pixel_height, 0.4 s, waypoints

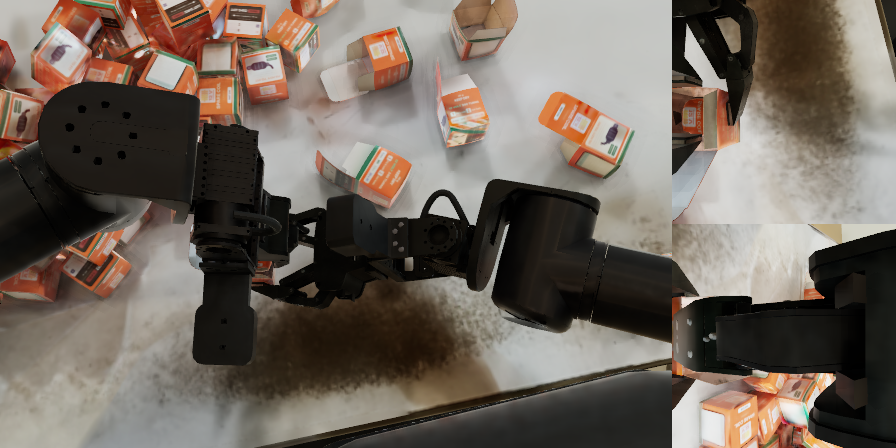R -83 770 176, -92 39 2, 2 2 100, 47. L -84 730 178, 1 100 1, -100 1 4, 35. Camera 828, 0 96 28, 100 0 0

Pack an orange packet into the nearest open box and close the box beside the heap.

R261263058500500500456 L255247125499499482499
